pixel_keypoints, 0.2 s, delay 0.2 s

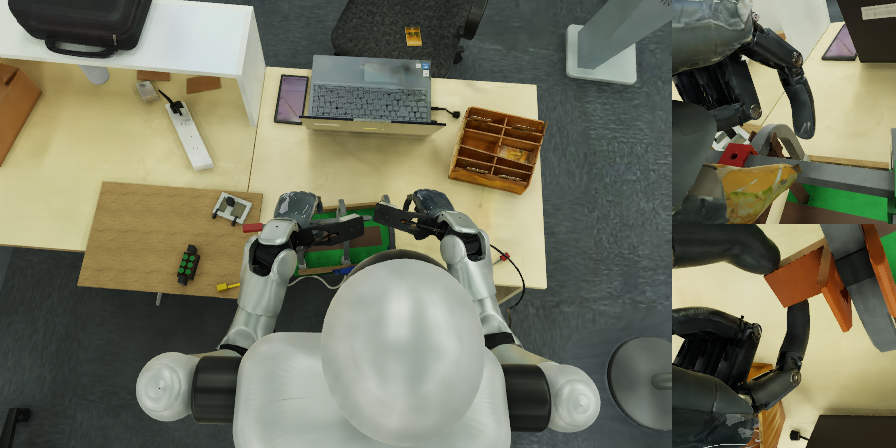R 170 -12 1260, -35 33 87, -7 -94 33, 20, tips 29 114 123, 18 142 135, 2 107 74, -19 110 78, -39 109 74. L -34 -12 1205, 24 31 92, 11 93 -34, 22, tips 55 -114 113, 57 -143 128, 28 -105 67, 7 -114 72, -12 -119 68. Camera 1323, 0 -33 -94

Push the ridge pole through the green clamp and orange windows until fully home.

R596465500570499503569487497t500499501i500499500 L411475487444513480442482482t500500500i500500500
